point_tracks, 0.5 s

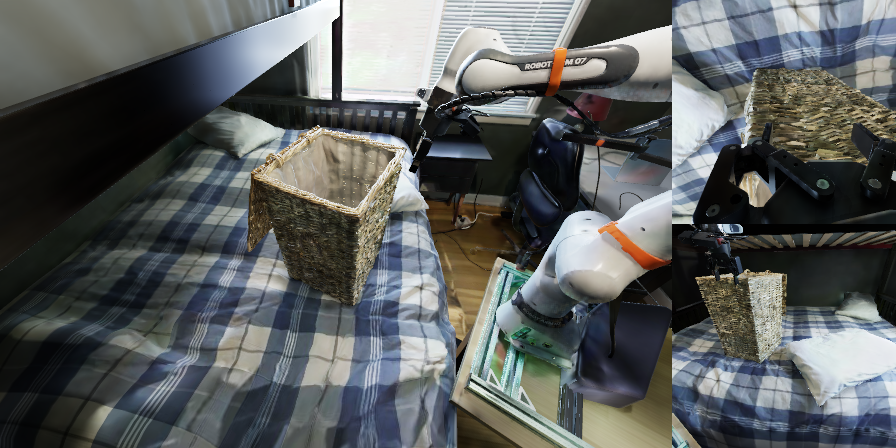R 230 -171 797, -25 74 63, -34 54 -77, 84. Camera 906, 0 -73 -68
0: (432.7, 127.7, 0.722)
1: (415.4, 160.3, 0.837)
2: (411.2, 173.4, 0.757)

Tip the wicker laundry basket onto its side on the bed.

0: (435.2, 96.4, 0.706)
1: (410.7, 126.1, 0.829)
2: (402.3, 138.7, 0.757)
